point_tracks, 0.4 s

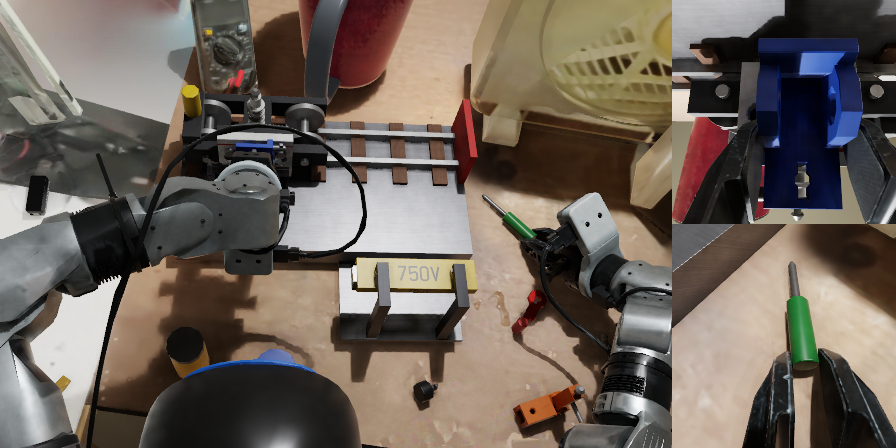R 242 18 815, -52 -35 78, 81 -49 32, 14. L -88 -60 718, -7 -30 95, -100 -3 -8, 39. Camera 716, 9 -46 -88
0: (615.1, 279.4, 0.722)
1: (522.4, 245.9, 0.810)
2: (542.1, 232.1, 0.821)
10: (248.8, 196.8, 0.603)
11: (227.5, 167.2, 0.715)
12: (281.8, 169.3, 0.720)

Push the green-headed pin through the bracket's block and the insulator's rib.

0: (621.1, 274.1, 0.708)
1: (530.1, 238.5, 0.798)
2: (541.7, 230.1, 0.804)
10: (248.7, 196.7, 0.603)
11: (245.4, 168.0, 0.717)
12: (263.9, 168.7, 0.719)
